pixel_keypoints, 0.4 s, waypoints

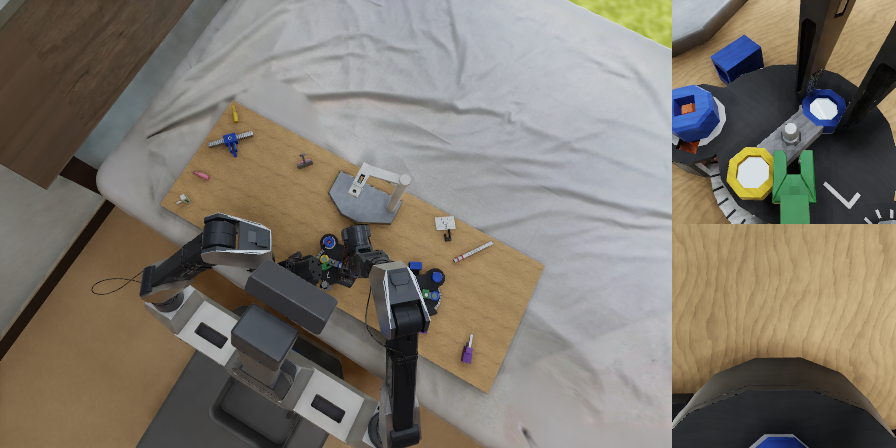R 23 126 1167, -24 14 96, -31 92 -22, 25. L -59 136 1147, 44 -1 90, 44 88 -20, 11. Camera 1229, 0 -23 -97

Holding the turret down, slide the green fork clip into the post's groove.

R519562503509560500507570505 L459575506482572507480563505
